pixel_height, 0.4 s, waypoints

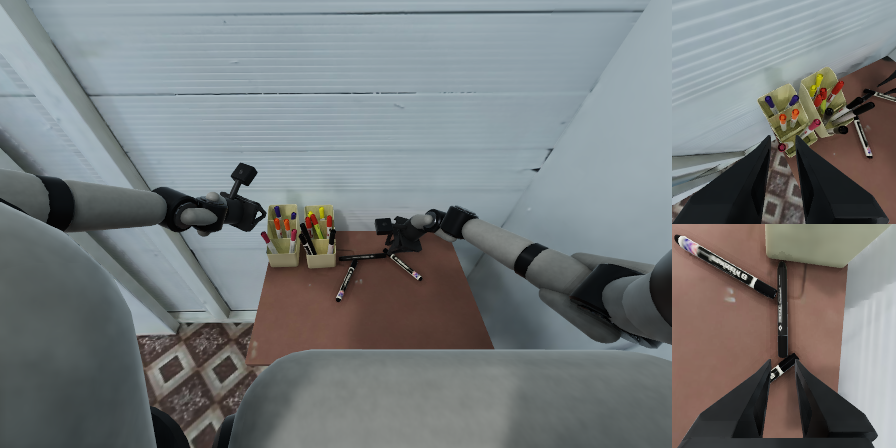R 162 608 489, -45 89 11, -7 -16 98, 29. L -204 453 483, 33 67 66, 89 2 -46, 29. Base. Camera 665, 0 72 70, 100 0 0

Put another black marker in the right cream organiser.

R390248058500500500501 L252214220497498501501 B500500500
